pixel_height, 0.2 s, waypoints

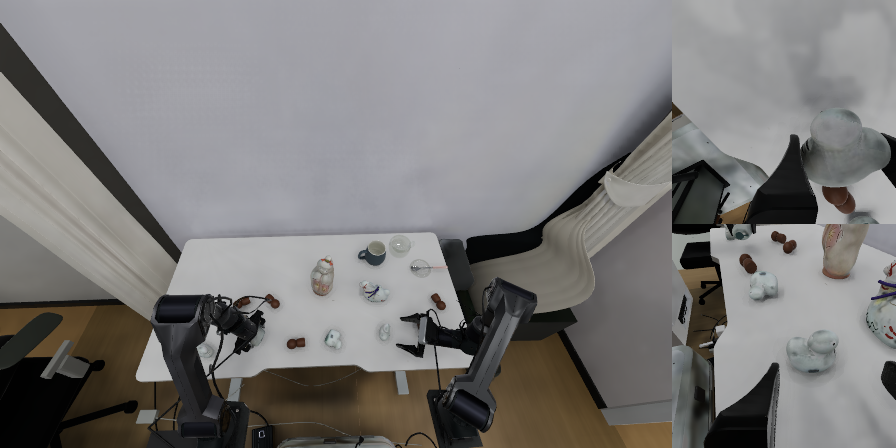R 240 992 310, -86 45 26, 29 -2 96, 88. L -278 993 297, 9 99 10, 41 -13 90, 63. Camera 1057, 0 78 63, 100 -1 0

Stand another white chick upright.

R402332064 L253337063511489522459
